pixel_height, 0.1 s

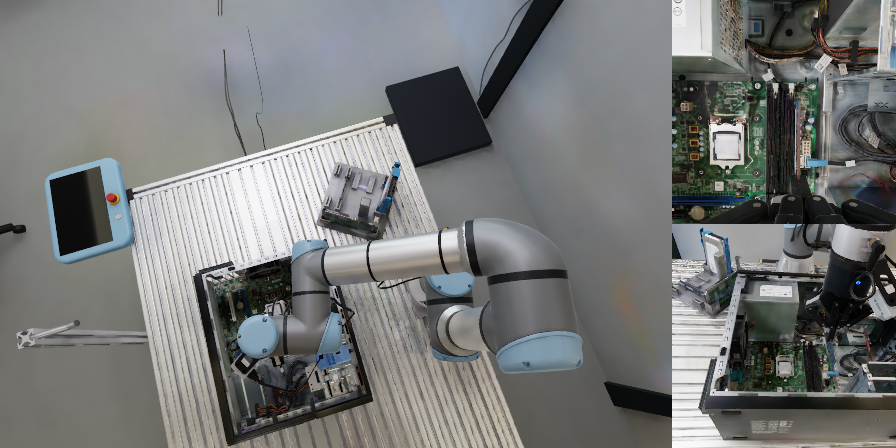R -157 1098 -4, -4 100 -2, 29 0 -96, 1. Camera 1254, 0 96 26, 100 0 0

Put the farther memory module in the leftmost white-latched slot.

R279339099500500499499
